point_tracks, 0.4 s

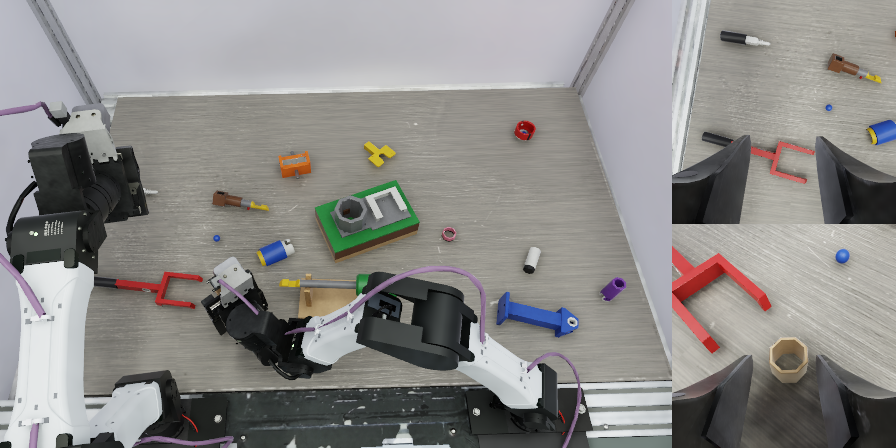R -209 130 1006, -61 -52 60, 78 -53 34, 47. L -328 -49 823, -11 -40 91, 99 -12 7, 47. Camera 959, -1 -51 -86
0: (257.6, 334.7, 0.934)
1: (208.7, 303.9, 0.994)
2: (239.0, 283.5, 1.017)
10: (99.3, 223.4, 0.714)
11: (144.1, 189.2, 0.826)
12: (99.3, 194.4, 0.821)

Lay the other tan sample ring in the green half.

0: (259.4, 333.3, 0.940)
1: (210.5, 304.8, 1.003)
2: (240.2, 283.6, 1.025)
